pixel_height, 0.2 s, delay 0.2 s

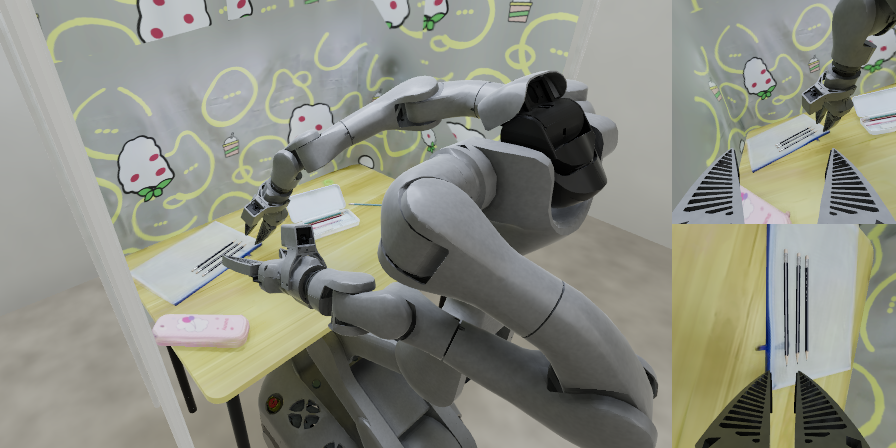R -242 720 991, -42 86 28, -71 -51 49, 31. L -174 561 697, -59 34 73, 81 28 52, 119. Camera 765, 0 56 83, 100 0 0

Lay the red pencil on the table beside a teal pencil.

R288222056484518486516 L255257204500500500499
